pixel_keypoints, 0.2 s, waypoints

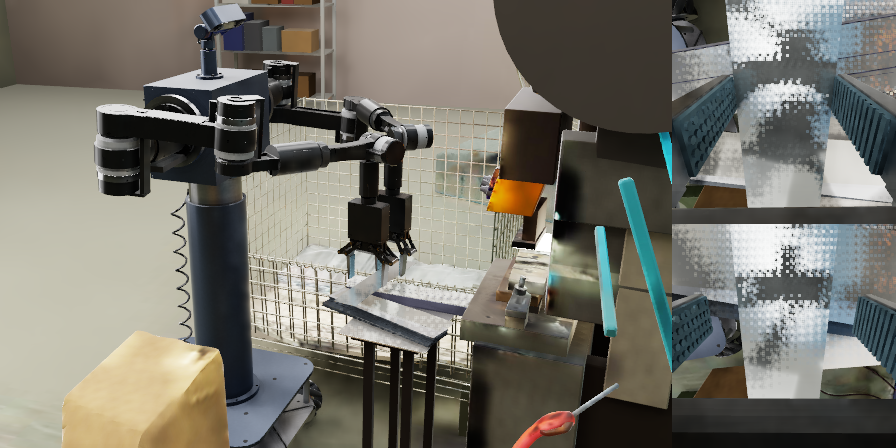R 78 142 1899, 0 94 34, 85 18 -49, 83. L 142 117 2000, 0 94 34, 85 18 -49, 60. Camera 880, 0 -94 -34

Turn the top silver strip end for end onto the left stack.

R532513491511574492550588489 L554502500565571503542563498
